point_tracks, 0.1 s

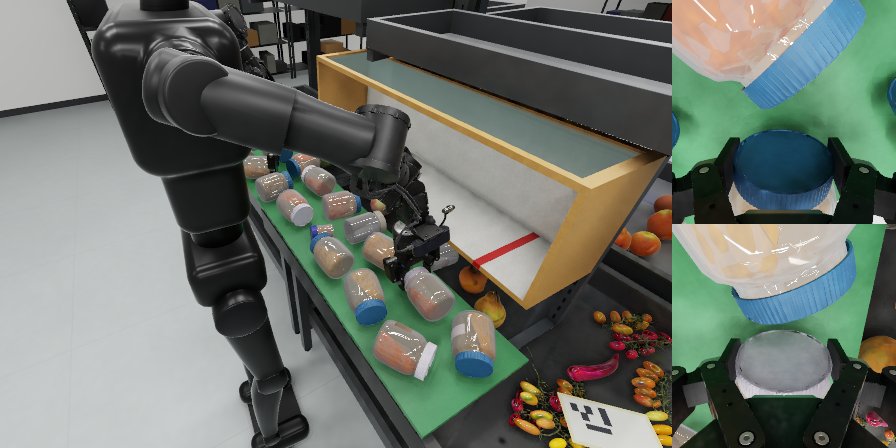R 195 141 850, 21 82 54, 89 -39 25, 72. L -230 -204 1287, -7 78 63, 0 63 -78, 70. Camera 769, -1 -78 -63
0: (410.3, 242.6, 0.785)
1: (399.2, 288.8, 0.838)
2: (430.0, 272.8, 0.861)
10: (273.4, 140.0, 1.212)
11: (273.0, 175.9, 1.252)
12: (276.2, 163.8, 1.322)

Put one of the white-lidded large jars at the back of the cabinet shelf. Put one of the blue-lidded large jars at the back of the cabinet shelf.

0: (411.4, 236.2, 0.772)
1: (407.0, 279.9, 0.830)
2: (424.7, 270.8, 0.843)
10: (272.6, 134.8, 1.200)
11: (273.1, 168.4, 1.256)
12: (274.9, 161.9, 1.294)
